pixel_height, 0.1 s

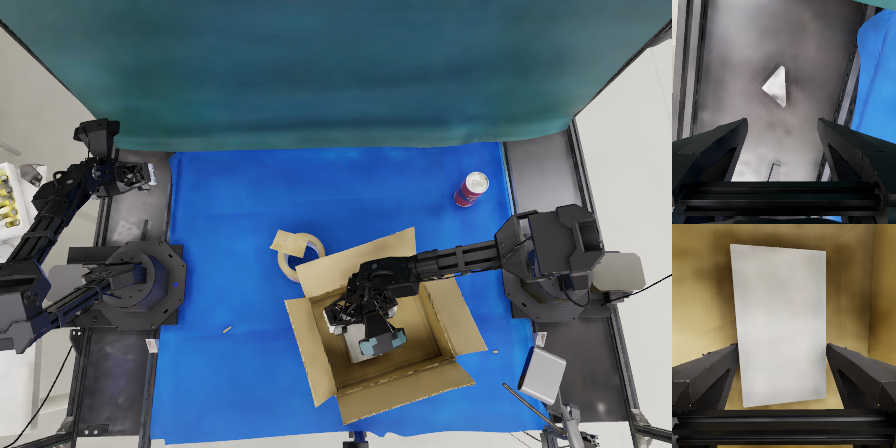R 45 969 40, -7 92 -39, -94 -19 -30, 64. L -478 930 364, -5 96 29, 98 -1 20, 53. Camera 1006, 0 96 27, 100 0 0

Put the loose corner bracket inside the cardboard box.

R360325065500500500501 L133183077500500500499
